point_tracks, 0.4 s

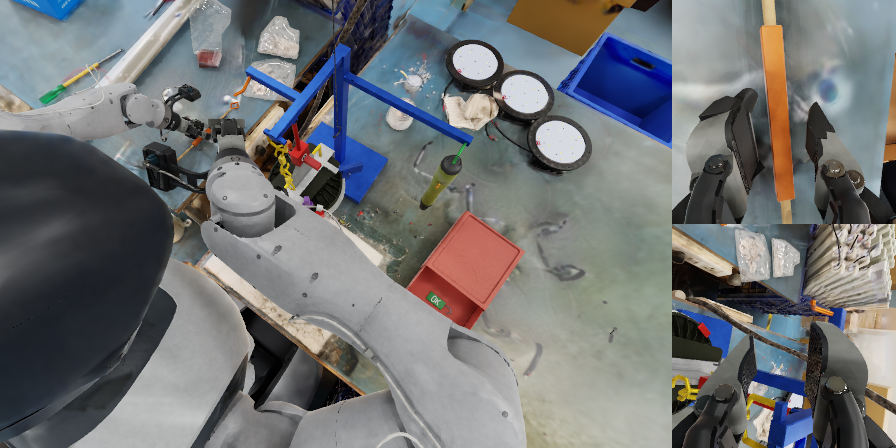R -194 -163 588, -33 -64 70, 15 -76 -63, 32. L -439 -299 1113, 43 7 90, 79 45 -42, 28. Camera 992, 0 -31 -95
0: (233.7, 166.8, 0.504)
1: (226.7, 145.1, 0.605)
2: (224.9, 117.3, 0.572)
10: (172.5, 121.5, 1.006)
11: (208.6, 136.4, 1.103)
12: (199.5, 131.6, 1.123)

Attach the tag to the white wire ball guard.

0: (237.6, 171.3, 0.503)
1: (231.4, 148.1, 0.603)
2: (231.6, 120.1, 0.571)
10: (168.1, 119.6, 0.991)
11: (205.0, 134.9, 1.089)
12: (195.8, 130.1, 1.109)
